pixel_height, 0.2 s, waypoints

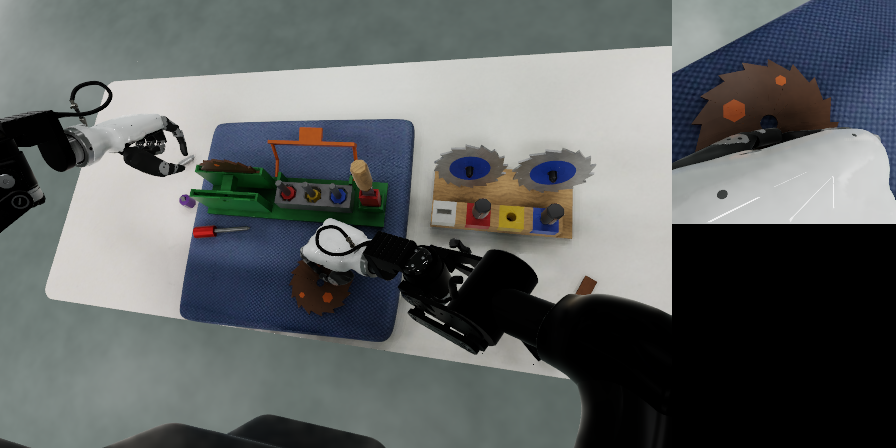R -177 693 93, -52 76 -40, -71 -12 69, 0, tips -36 136 215, -32 151 203, -40 120 159, -60 125 150, -80 130 142. L -377 550 272, 51 85 -13, -1 16 99, 23, tips 36 126 222, 32 165 208, 41 123 159, 61 128 151, 82 135 145. Camera 745, -20 95 25, 98 20 0

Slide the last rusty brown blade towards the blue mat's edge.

R308285048499500499500t500500500i500501500 L173168211485480483505t500501500i500499500
